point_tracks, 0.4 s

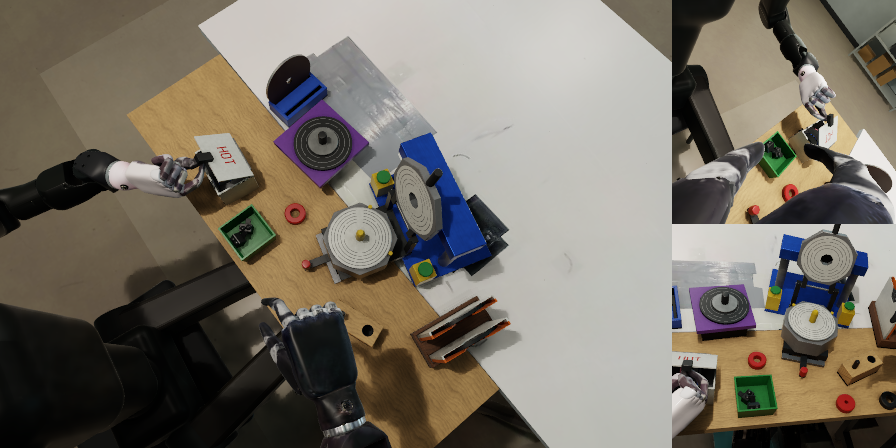R -95 119 604, -74 -30 59, 12 -94 -33, 28, tips -19 83 181, -20 130 191, -27 87 128, -44 92 126, -64 97 121. L -251 -117 870, 81 -56 17, 57 67 -47, 0, tips -2 112 160, -3 141 166, 13 111 115, 30 104 112, 46 110 111. Camera 917, -1 -27 -96
0: (331.1, 357.7, 0.532)
1: (263.0, 329.8, 0.612)
2: (265.3, 298.4, 0.596)
3: (-0.019, 0.083, 0.181)
4: (-0.020, 0.130, 0.191)
5: (-0.027, 0.087, 0.128)
6: (-0.044, 0.092, 0.126)
7: (-0.064, 0.097, 0.121)
10: (148.9, 197.6, 0.849)
11: (206.5, 166.0, 0.865)
12: (202.0, 159.6, 0.874)
13: (-0.002, 0.112, 0.160)
14: (-0.003, 0.141, 0.166)
15: (0.013, 0.111, 0.115)
16: (0.030, 0.104, 0.112)
17: (0.046, 0.110, 0.111)

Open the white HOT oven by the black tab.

0: (331.1, 357.8, 0.532)
1: (262.9, 331.8, 0.613)
2: (265.5, 296.3, 0.595)
4: (-0.020, 0.129, 0.191)
10: (164.2, 178.3, 0.821)
11: (223.2, 145.4, 0.834)
12: (218.3, 139.0, 0.844)
